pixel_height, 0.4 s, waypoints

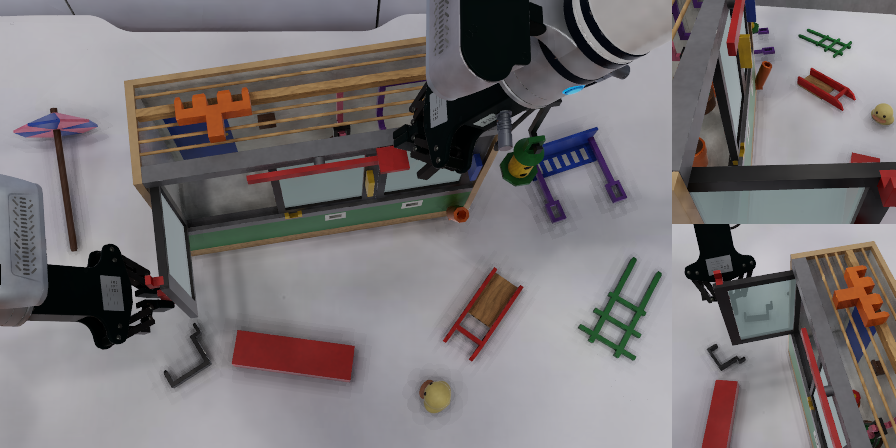R 57 570 250, -50 87 1, 1 -1 100, 0. L -170 705 145, 66 75 11, 16 0 -99, 6. Camera 868, 0 96 30, 100 0 0

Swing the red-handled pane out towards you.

R412149294501508502500 L160299163500500500521
